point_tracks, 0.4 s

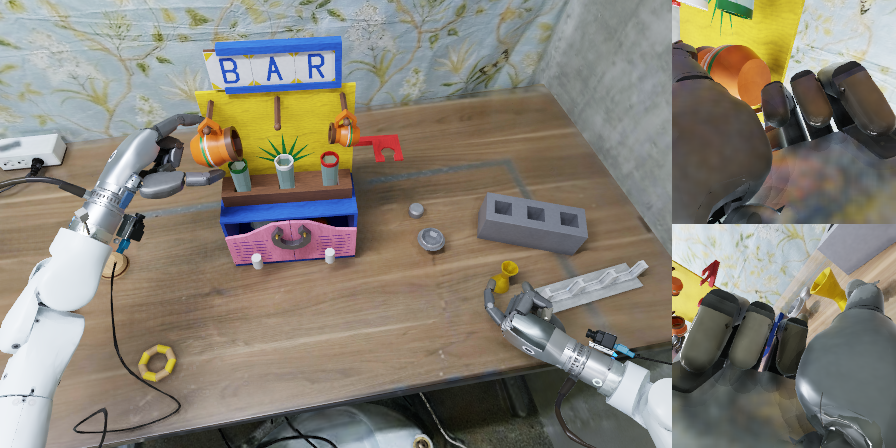R 331 113 815, 3 -82 58, 99 9 8, 52, tips -59 -129 237, -58 -194 238, -22 -139 139, -2 -145 133, 13 -153 127. L -200 -114 697, 80 -8 60, -27 -94 23, 71, tips -61 130 219, -63 217 220, -21 150 135, -3 156 125, 14 163 110. Camera 793, 0 -58 -82
0: (526.3, 346.9, 0.746)
1: (493.6, 282.8, 0.812)
2: (530.4, 285.9, 0.818)
3: (-0.059, -0.129, 0.237)
4: (-0.058, -0.194, 0.238)
5: (-0.022, -0.139, 0.139)
6: (-0.002, -0.145, 0.133)
7: (0.013, -0.153, 0.127)
10: (130.9, 152.3, 0.626)
11: (205.8, 128.3, 0.708)
12: (217.3, 179.3, 0.687)
13: (-0.061, 0.130, 0.219)
14: (-0.063, 0.217, 0.220)
15: (-0.021, 0.150, 0.135)
16: (-0.003, 0.156, 0.125)
17: (0.014, 0.163, 0.110)

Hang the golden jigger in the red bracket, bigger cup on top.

0: (522.2, 330.6, 0.764)
1: (490.0, 269.1, 0.831)
2: (527.3, 272.5, 0.837)
3: (-0.059, -0.130, 0.237)
10: (119.5, 151.5, 0.617)
11: (196.4, 125.7, 0.699)
12: (208.5, 180.3, 0.677)
13: (-0.062, 0.129, 0.219)
14: (-0.064, 0.218, 0.219)
16: (-0.003, 0.156, 0.126)
